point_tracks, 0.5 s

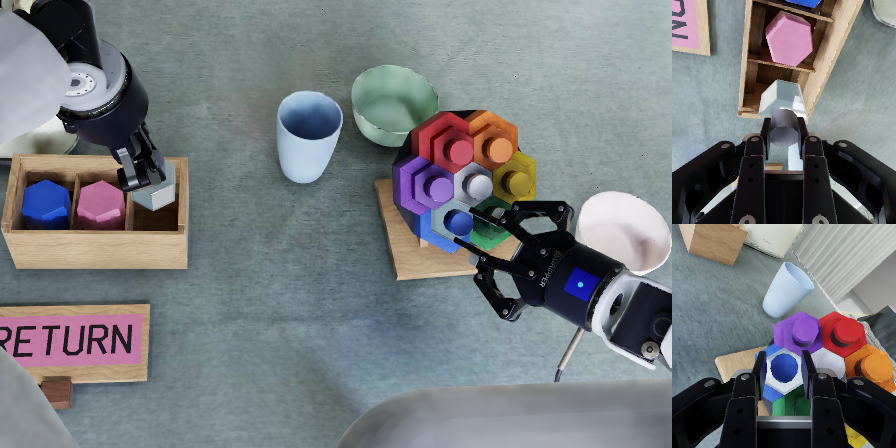R 150 7 905, -70 -41 58, 46 -88 -5, 33. L -193 -62 856, 11 36 93, -29 -88 38, 28. Camera 845, 13 -54 -83
0: (569.0, 279.0, 0.835)
1: (462.1, 251.6, 0.906)
2: (485.1, 208.6, 0.903)
10: (107.0, 106.3, 0.745)
11: (144.7, 144.0, 0.865)
12: (154.0, 183.5, 0.847)

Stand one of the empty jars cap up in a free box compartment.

0: (569.2, 279.0, 0.835)
1: (462.3, 251.4, 0.906)
2: (485.1, 208.8, 0.903)
10: (107.2, 116.1, 0.754)
11: (147.4, 162.5, 0.869)
12: (151.0, 179.1, 0.862)
